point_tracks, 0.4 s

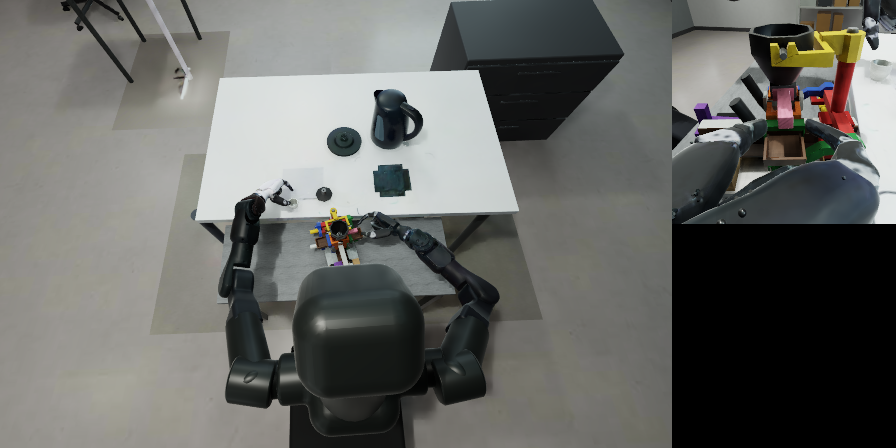R 91 16 1108, -93 32 15, -24 -88 40, 31, tips -1 98 167, -3 152 182, -10 98 117, -31 99 119, -48 100 120. L -174 -105 1170, 49 39 78, 11 -91 39, 46, tips -7 105 159, -6 174 167, 8 110 110, 33 113 109, 41 114 111. Camera 1092, -2 -40 -92
0: (393.4, 217.6, 1.090)
1: (363.3, 234.9, 1.098)
2: (359.4, 222.2, 1.118)
3: (-0.001, 0.098, 0.167)
4: (-0.003, 0.152, 0.182)
5: (-0.010, 0.098, 0.117)
6: (-0.031, 0.099, 0.119)
7: (-0.048, 0.100, 0.120)
10: (269.5, 180.6, 1.077)
11: (291.6, 189.0, 1.183)
12: (288.7, 204.2, 1.158)
13: (-0.007, 0.105, 0.159)
14: (-0.006, 0.174, 0.167)
15: (0.008, 0.110, 0.110)
16: (0.033, 0.113, 0.109)
17: (0.041, 0.114, 0.111)

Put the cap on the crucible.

0: (393.5, 217.6, 1.090)
1: (363.5, 235.5, 1.096)
2: (359.3, 221.7, 1.119)
3: (-0.001, 0.099, 0.167)
4: (-0.003, 0.151, 0.182)
10: (288.2, 174.2, 1.066)
11: (301.5, 184.9, 1.183)
12: (297.9, 198.9, 1.160)
13: (-0.007, 0.106, 0.159)
